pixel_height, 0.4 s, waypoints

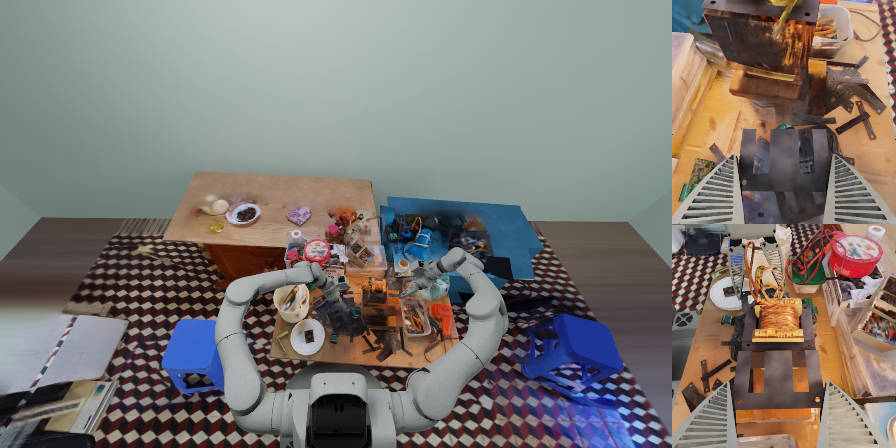R 332 1178 604, -57 82 3, 8 2 100, 100. L 70 1279 579, 47 88 3, 10 -2 -99, 98. Camera 1460, 1 76 65, 100 -2 0

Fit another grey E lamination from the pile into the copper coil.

R400287281500500499496 L358284277502520499497
